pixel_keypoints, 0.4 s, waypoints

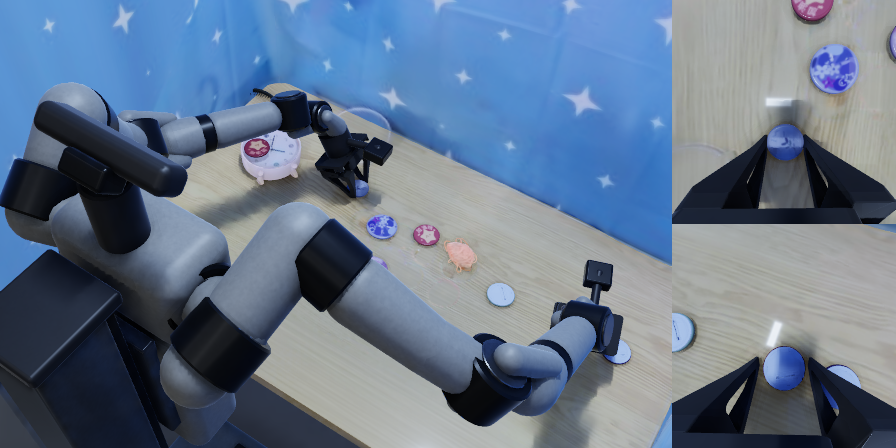R 414 178 1346, 14 12 98, 97 20 -17, 59. L 42 -75 1547, 36 74 57, -52 67 -53, 43. Camera 1177, 0 -62 -78

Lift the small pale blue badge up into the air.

R756647488718637489769654488 L498361493518440500523431486
